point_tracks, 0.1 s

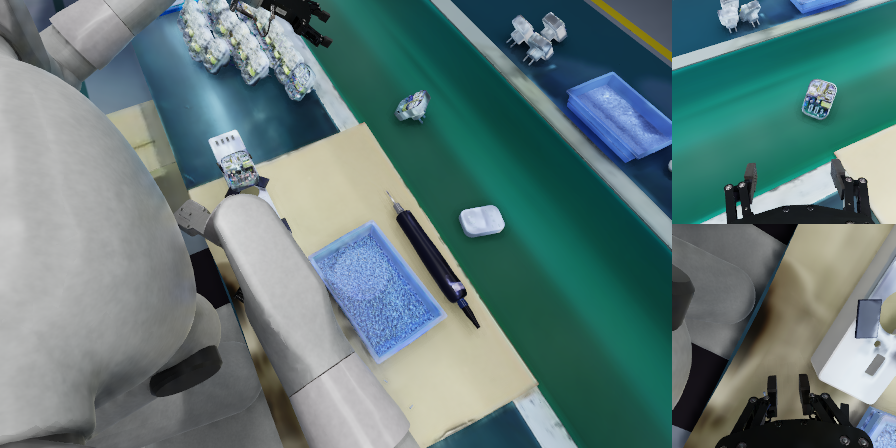R -135 107 669, -16 37 92, 53 -75 39, 20. L -25 -400 786, 82 20 54, 8 89 -44, 71. Camera 701, 0 -47 -88
0: (255.9, 267.7, 0.559)
1: (251.1, 295.3, 0.661)
2: (265.2, 276.5, 0.676)
10: (269.9, -2.4, 0.721)
11: (324.9, 43.0, 0.766)
12: (322.2, 13.3, 0.806)

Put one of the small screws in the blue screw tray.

0: (259.4, 281.8, 0.558)
1: (258.7, 311.4, 0.658)
2: (270.4, 291.4, 0.675)
